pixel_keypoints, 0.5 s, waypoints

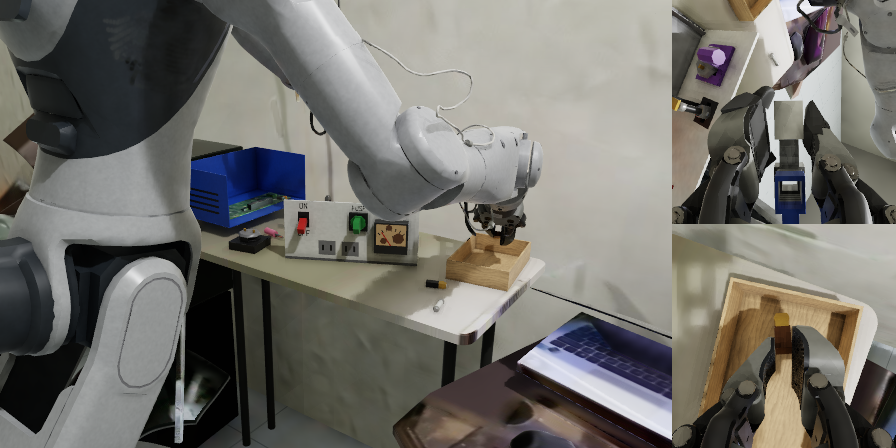R 314 17 1140, 18 46 87, 96 11 -26, 11. L 76 -154 1120, 60 73 -33, 29 -59 -76, 19. Camera 445, 0 -95 -32

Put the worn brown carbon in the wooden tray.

R663486508654530506665531508 L502318500541374506538385493
